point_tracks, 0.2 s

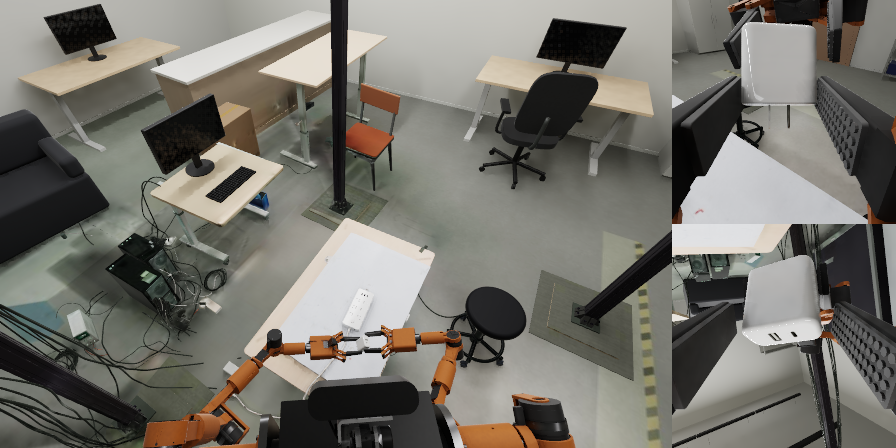R 118 462 1240, -95 16 26, -11 59 -80, 62. L 87 480 1255, 99 2 17, 11 69 -72, 47. Camera 1457, -1 -68 -73
0: (397.0, 340.4, 1.210)
1: (366.5, 333.4, 1.273)
2: (365.8, 352.1, 1.207)
10: (328.0, 347.1, 1.235)
11: (359.5, 354.0, 1.231)
12: (356.8, 337.6, 1.279)

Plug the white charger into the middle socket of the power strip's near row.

0: (397.4, 340.4, 1.209)
1: (366.8, 338.0, 1.256)
2: (366.4, 347.1, 1.224)
10: (327.9, 347.5, 1.234)
11: (358.5, 349.2, 1.246)
12: (357.6, 343.4, 1.263)
